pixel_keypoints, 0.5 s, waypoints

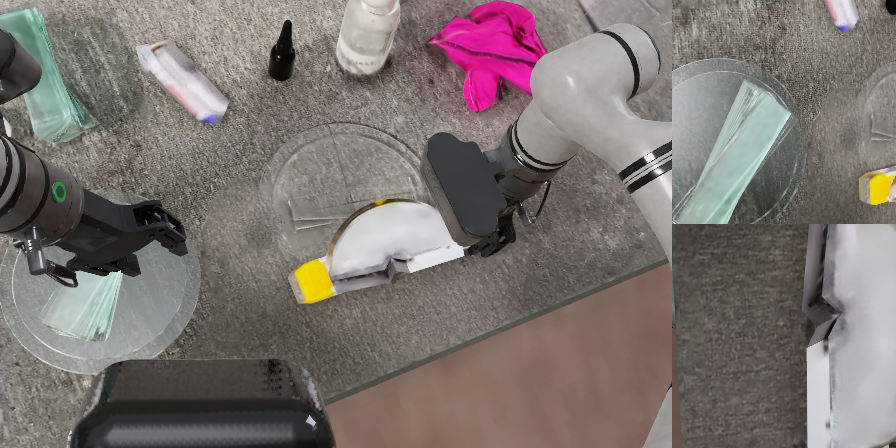R 146 2 960, -16 36 92, -38 -88 28, 43. L -156 24 737, 31 25 92, 90 -39 -20, 39. Camera 864, 15 -41 -90

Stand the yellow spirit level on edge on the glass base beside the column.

R694499484642521500637496481 L231487500344524501288561500
